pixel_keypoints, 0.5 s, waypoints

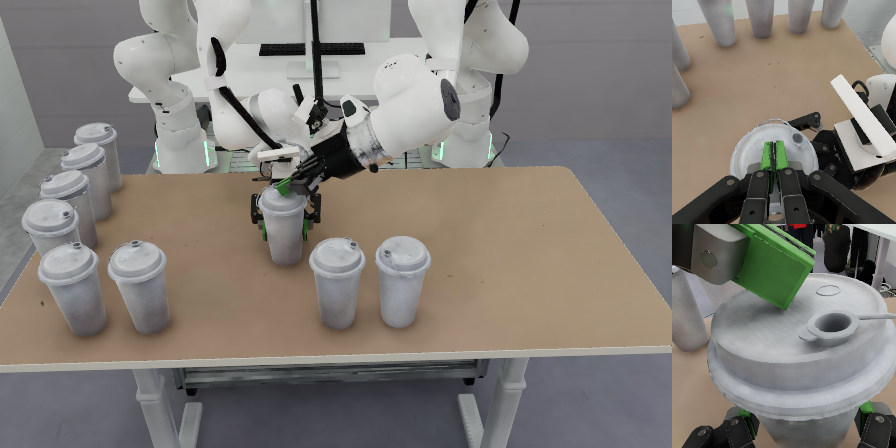R -99 24 1110, 2 77 -63, -100 1 -1, 69. L -96 -66 1058, -81 38 45, 18 -57 80, 0. Camera 729, 0 -81 -58

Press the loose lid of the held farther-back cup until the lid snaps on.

R452450500463518500437518501 L501393491450430493446441489
